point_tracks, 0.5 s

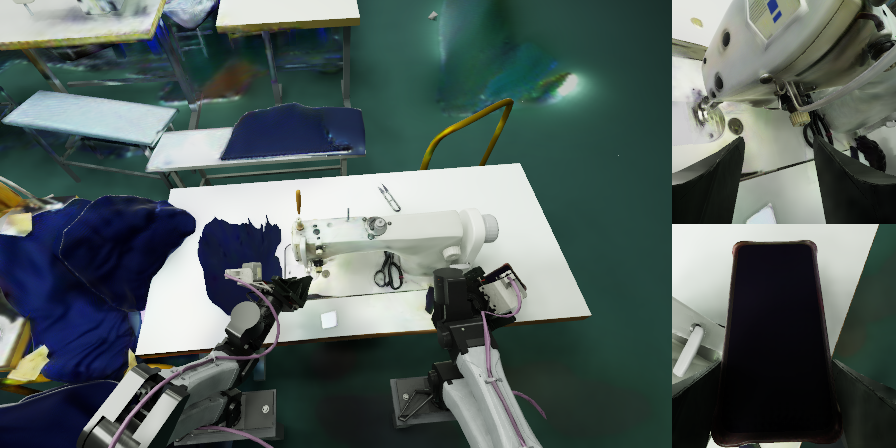R 346 174 848, 77 -20 60, 46 83 -31, 79. L -89 136 881, 40 -72 56, 71 -15 -69, 51. Camera 949, -2 -54 -84
0: (452.9, 315.6, 0.776)
1: (470.0, 279.3, 0.864)
2: (494.5, 316.8, 0.833)
10: (275.8, 322.1, 0.813)
11: (309.4, 278.6, 0.856)
12: (290.9, 279.8, 0.905)

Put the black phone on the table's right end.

0: (472.2, 310.2, 0.840)
1: (496.3, 285.0, 0.912)
2: (511.7, 304.6, 0.885)
10: (290.4, 329.7, 0.800)
11: (310.0, 278.0, 0.848)
12: (295.4, 286.7, 0.897)
